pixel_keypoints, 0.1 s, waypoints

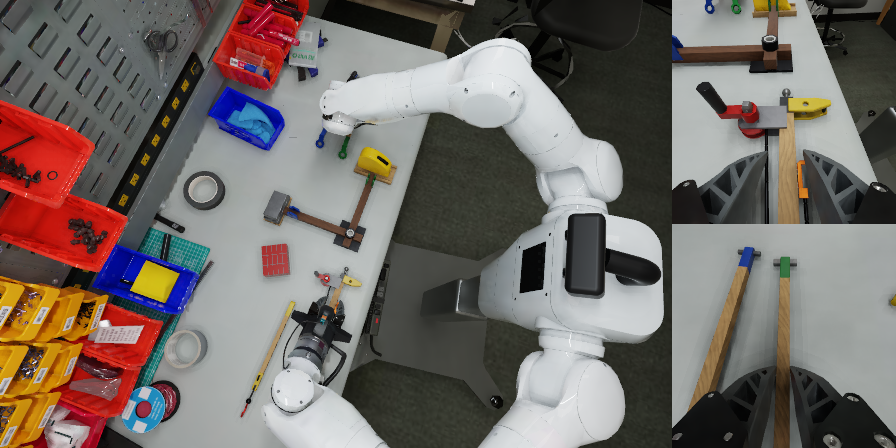R 58 -320 1061, 16 -21 97, 95 30 -9, 11. L -8 200 918, 25 -46 85, 93 37 -8, 31. Camera 966, 0 -27 -96

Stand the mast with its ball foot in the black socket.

R515334501516338500522341501 L484663511506618509491609509
